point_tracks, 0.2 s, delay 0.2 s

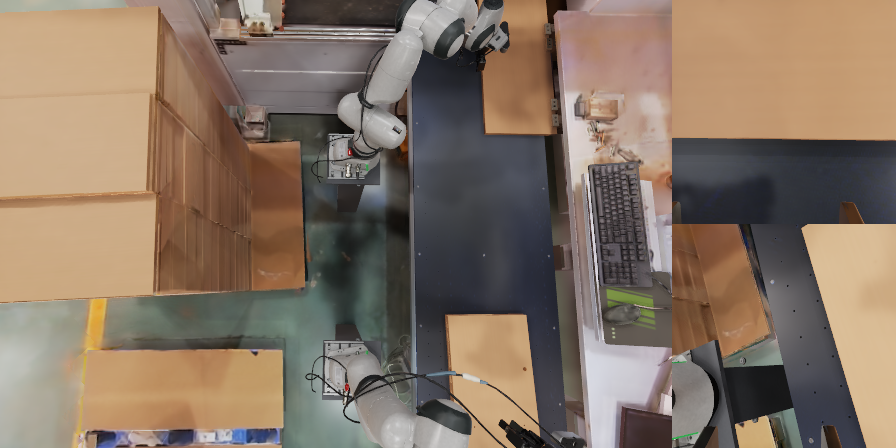R 533 623 1087, -44 -24 87, 80 33 50, 57. L 640 -730 1579, 23 17 96, -1 99 -17, 81. Camera 1513, 0 -15 -99
0: (544.5, 455.9, 0.983)
1: (500.6, 423.8, 1.068)
2: (514.5, 424.9, 1.106)
10: (482.1, 44.8, 1.464)
11: (478.3, 72.5, 1.571)
12: (477.1, 52.1, 1.588)

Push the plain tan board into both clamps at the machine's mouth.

10: (473.7, 49.0, 1.384)
11: (471.1, 77.8, 1.490)
12: (470.1, 56.4, 1.507)
